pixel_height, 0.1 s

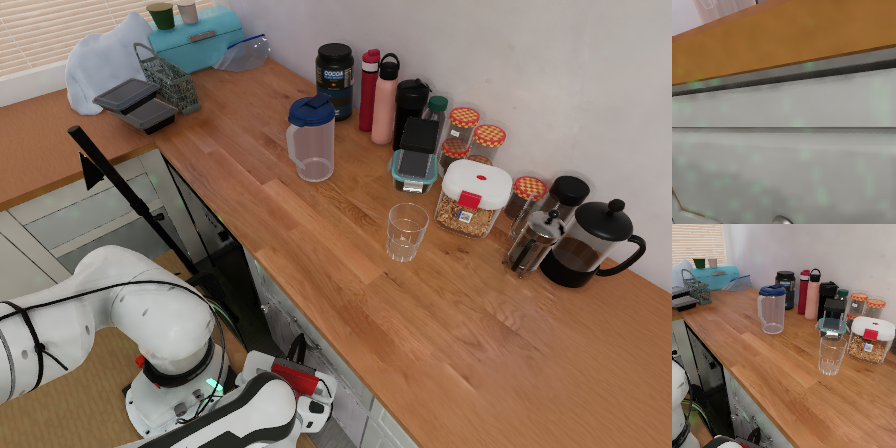R -85 801 348, 12 35 93, 94 26 -22, 0. Camera 865, 0 74 67, 100 0 0

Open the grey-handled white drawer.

R301341057500500500500
